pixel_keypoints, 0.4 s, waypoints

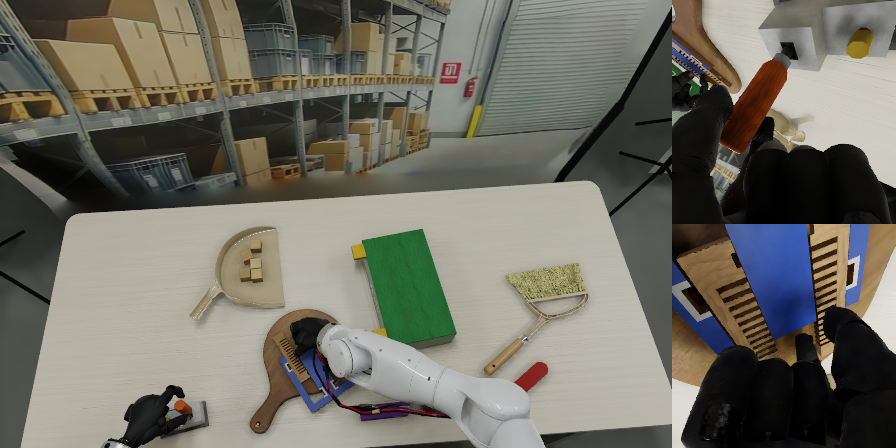R -99 310 1344, -76 51 40, -3 58 -81, 23, tips 14 -121 202, 16 -154 195, -3 -123 128, 10 -123 116, 29 -121 107. L -347 412 1207, 79 2 61, -37 -77 52, 35, tips -8 121 223, -6 164 205, -14 122 126, 0 125 114, 14 123 106. Camera 1369, -1 -49 -87

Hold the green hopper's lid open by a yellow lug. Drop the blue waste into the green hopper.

R508638473476664480475681486t500500500 L287784477340748480346788476t499499500i499501500
